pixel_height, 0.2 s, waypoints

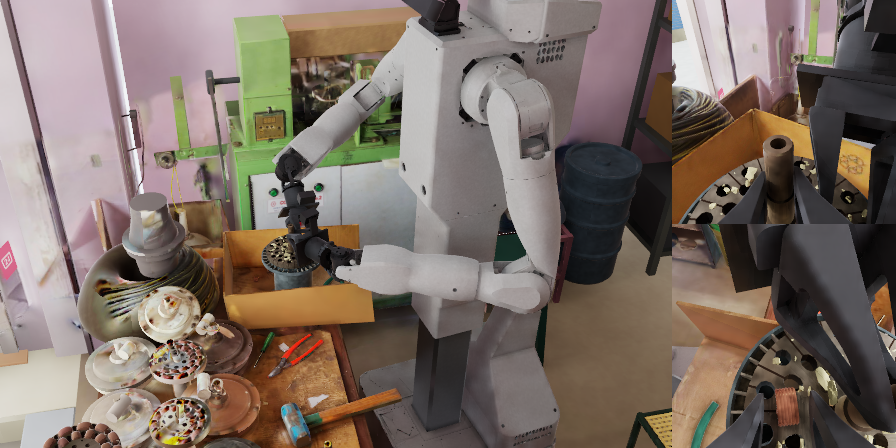R -78 1185 1655, 26 61 -75, -93 -6 -37, 27. L -114 1155 1633, -63 14 76, 77 0 64, 16. Camera 1391, 0 56 83, 100 0 0

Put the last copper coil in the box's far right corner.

R307241202500500499501 L292236236500500500484
